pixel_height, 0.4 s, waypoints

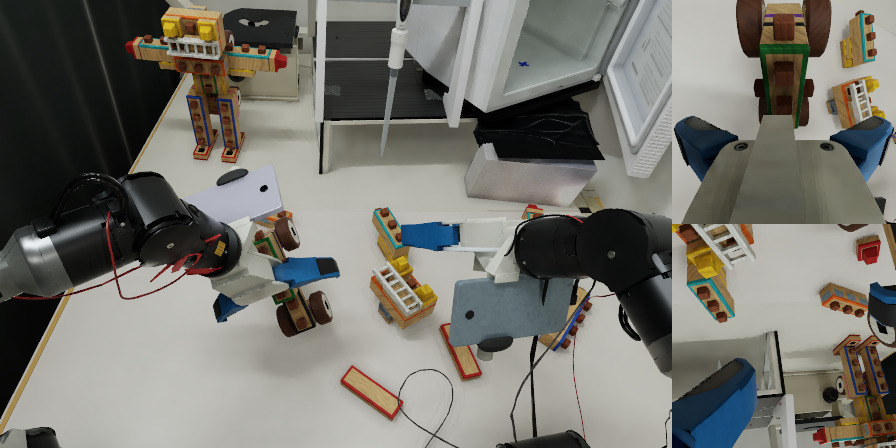R 156 482 411, -31 74 60, -95 -18 -27, 68. L -51 563 366, 28 87 41, 90 -39 20, 29. Camera 705, 4 75 66, 100 -5 0

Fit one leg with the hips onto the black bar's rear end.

R433235222500500500501 L290286141490462488471
